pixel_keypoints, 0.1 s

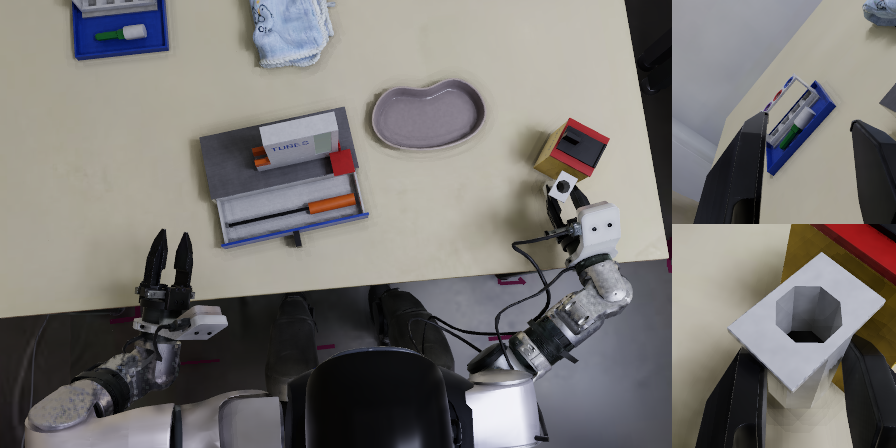R 335 -50 890, -21 -87 45, 96 -27 -8, 26. L -215 21 791, 12 -99 7, 58 12 81, 33. Camera 921, 0 -15 -99

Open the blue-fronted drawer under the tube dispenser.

R758573485710473487723466491 L328657500357526502323520498
